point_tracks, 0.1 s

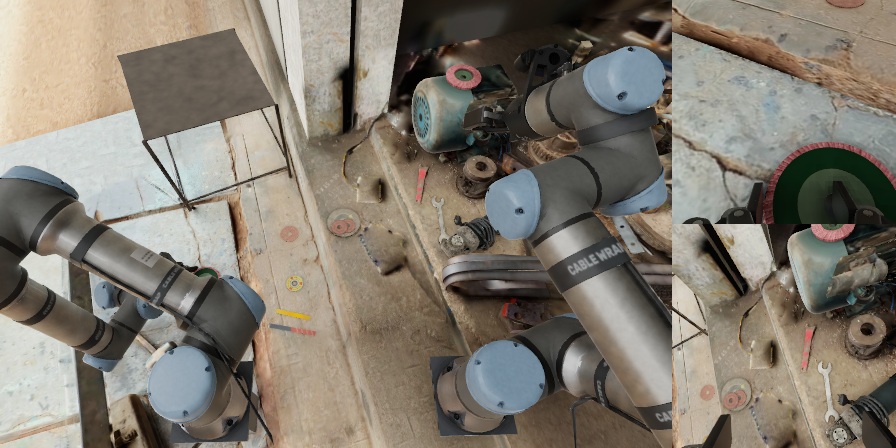R 290 -172 773, -15 -2 99, 98 13 15, 87. L -446 164 1330, 51 -7 86, 70 61 -37, 51. Camera 1051, 0 -51 -86
0: (527.8, 118.2, 0.654)
1: (462.6, 128.7, 0.764)
2: (514.8, 137.8, 0.781)
10: (167.8, 281.1, 1.227)
11: (205.9, 281.4, 1.317)
12: (193.2, 267.1, 1.343)

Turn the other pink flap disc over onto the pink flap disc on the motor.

0: (527.8, 118.3, 0.654)
1: (462.5, 128.9, 0.765)
2: (514.8, 137.9, 0.781)
10: (167.9, 281.1, 1.229)
11: (205.8, 281.3, 1.319)
12: (193.4, 267.2, 1.345)
